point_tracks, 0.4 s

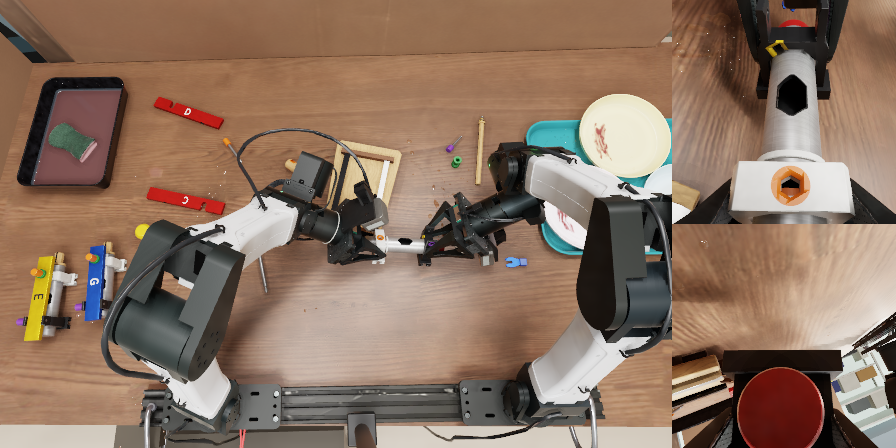R 169 34 741, -76 42 50, -1 76 -65, 42. L 76 38 746, 84 32 44, 2 79 -61, 42. Camera 795, -3 -32 -95
0: (492.6, 214.4, 0.681)
1: (427.2, 229.8, 0.761)
2: (432.0, 256.9, 0.721)
10: (321.3, 224.4, 0.693)
11: (379.3, 259.6, 0.727)
12: (376.4, 231.5, 0.765)

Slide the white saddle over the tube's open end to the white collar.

0: (492.9, 214.4, 0.681)
1: (429.1, 238.6, 0.748)
2: (430.6, 247.4, 0.735)
10: (325.7, 225.7, 0.698)
11: (382.0, 252.0, 0.743)
12: (381.1, 243.0, 0.756)
